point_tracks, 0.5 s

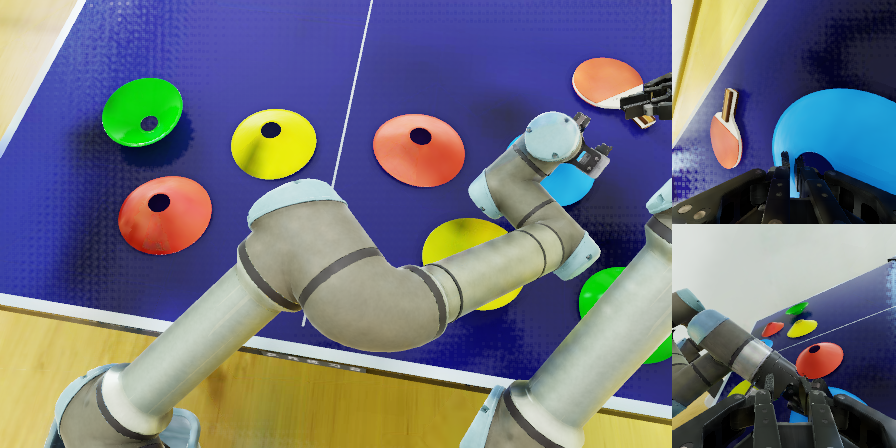R 505 -201 971, -93 19 30, 14 -58 80, 31. L 462 -156 1136, 44 -7 89, -50 81 31, 8. Camera 1023, -3 -47 -88
0: (709.8, 88.4, 0.934)
1: (634.5, 113.0, 0.951)
2: (626.5, 100.7, 0.991)
10: (561.1, 142.8, 1.029)
11: (561.9, 152.1, 1.141)
12: (570.7, 140.4, 1.132)

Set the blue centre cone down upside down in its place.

0: (709.7, 88.5, 0.935)
1: (634.4, 112.9, 0.951)
2: (626.4, 100.8, 0.991)
10: (560.3, 147.5, 1.045)
11: (562.2, 154.8, 1.156)
12: (568.1, 146.3, 1.150)
